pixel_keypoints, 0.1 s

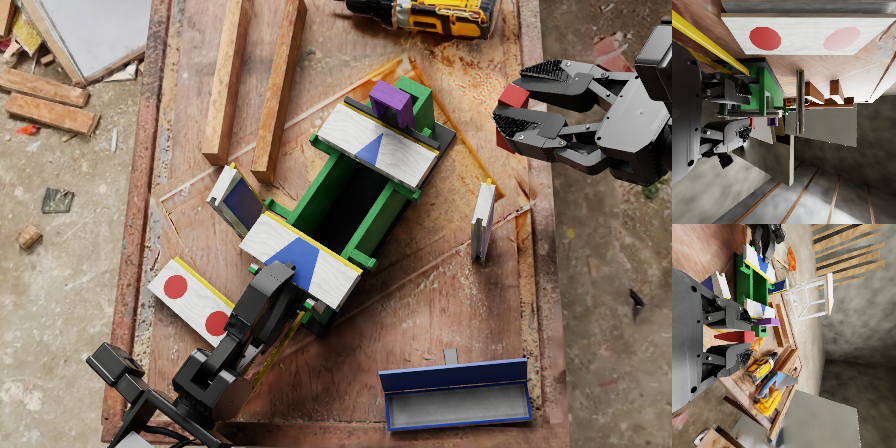R 177 -122 748, -67 -30 68, 55 -82 18, 22. L -50 59 810, 56 -81 19, -16 -33 -93, 26. Camera 849, -17 -33 -93

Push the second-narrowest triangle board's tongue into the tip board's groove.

R789355500670333502684303498 L391711500452562502460578497
